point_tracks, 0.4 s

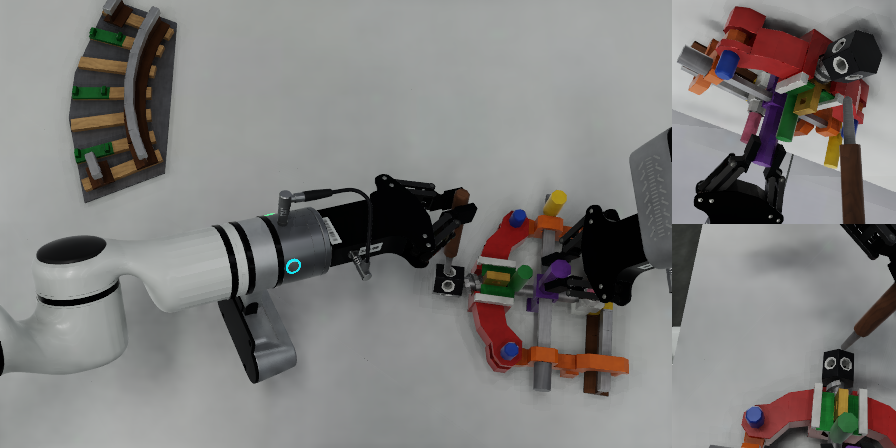R 210 45 723, -51 32 80, -2 -93 36, 19. L 107 -15 679, 89 -21 40, -42 -72 55, 13. Camera 790, 0 -35 -93
0: (668.6, 232.5, 0.627)
1: (561.6, 292.0, 0.716)
2: (556.4, 252.8, 0.730)
10: (336.5, 235.7, 0.630)
11: (448.3, 194.0, 0.688)
12: (466.8, 220.2, 0.670)

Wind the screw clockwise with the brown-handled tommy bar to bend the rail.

0: (666.9, 228.8, 0.627)
1: (558.7, 278.2, 0.720)
2: (556.2, 257.9, 0.727)
10: (347.0, 197.5, 0.638)
11: (446.1, 171.8, 0.711)
12: (460.4, 182.1, 0.698)
